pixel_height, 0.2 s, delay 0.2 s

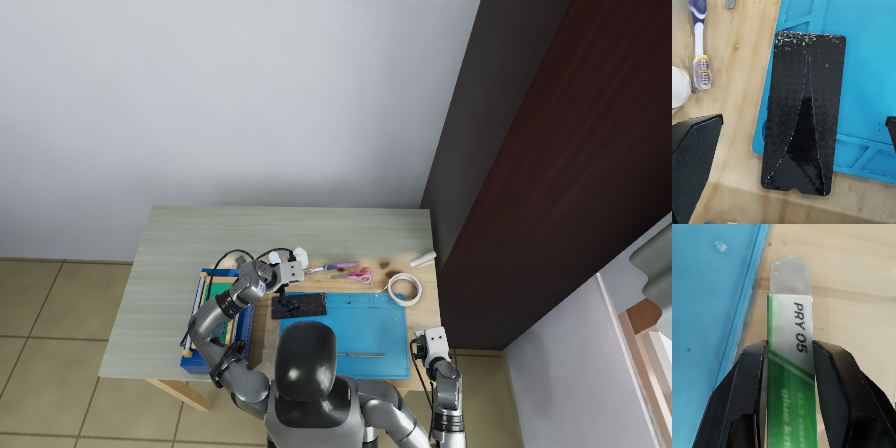R 235 1092 328, -17 66 73, 98 4 19, 21. L -119 1004 448, 48 87 12, 17 4 -98, 81. Camera 1129, 0 84 55, 100 0 0

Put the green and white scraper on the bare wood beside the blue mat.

R429345026504506498490 L293289125500500500501
